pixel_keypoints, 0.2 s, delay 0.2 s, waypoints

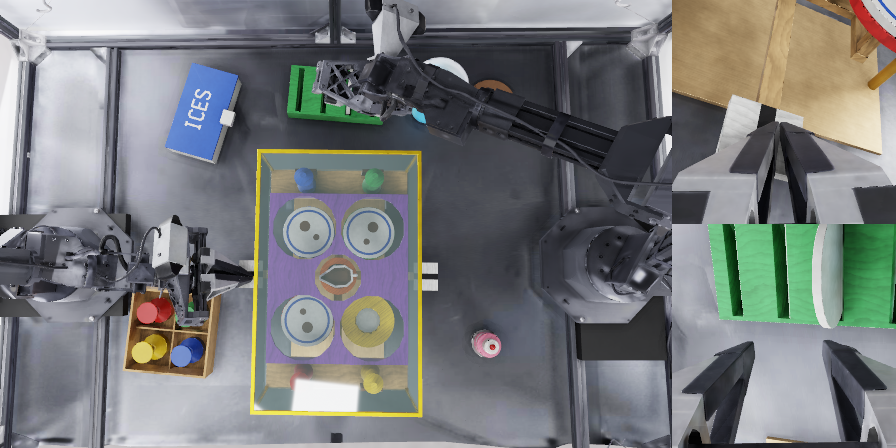R 18 -215 760, -32 -19 93, 92 15 35, 38. L -149 88 758, 88 10 47, 14 89 -44, 0. Camera 865, -1 -9 -100

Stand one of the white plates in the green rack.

R616396567543344449551372499 L334574502410587503410570503
